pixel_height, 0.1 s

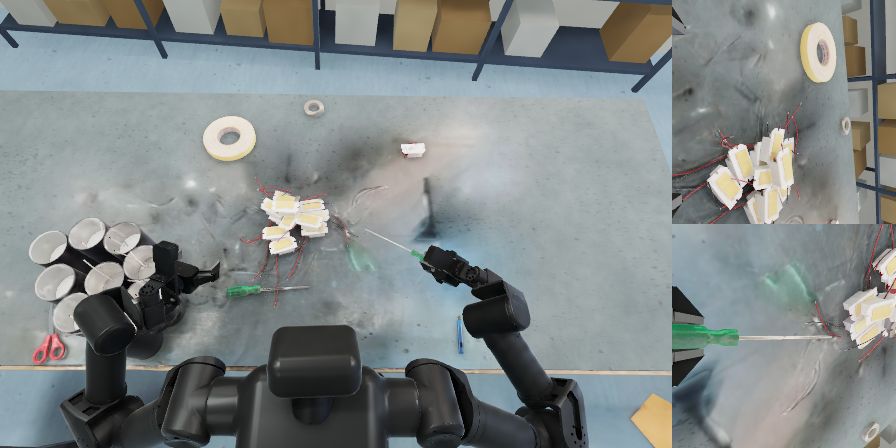R 276 982 355, -38 76 53, 46 -34 82, 20. L -351 932 344, 25 58 77, 96 -2 -29, 107. Camera 1132, 1 90 43, 100 -1 0

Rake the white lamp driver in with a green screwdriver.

R439241181512501480480
